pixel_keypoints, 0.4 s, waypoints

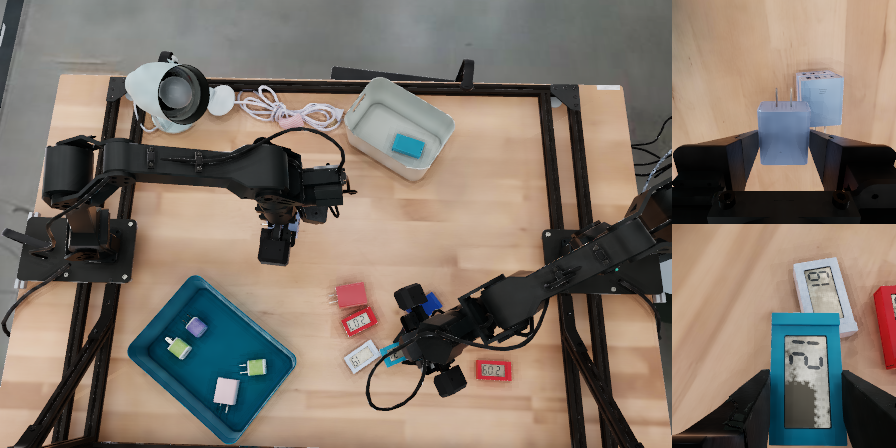R 119 222 914, -52 45 73, -39 -88 26, 33. L -94 -3 941, 1 28 96, 12 -96 27, 45. Camera 999, -1 -28 -96

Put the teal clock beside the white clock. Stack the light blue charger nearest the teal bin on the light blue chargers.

R610676514569715515563700506 L435436510443463502442479515
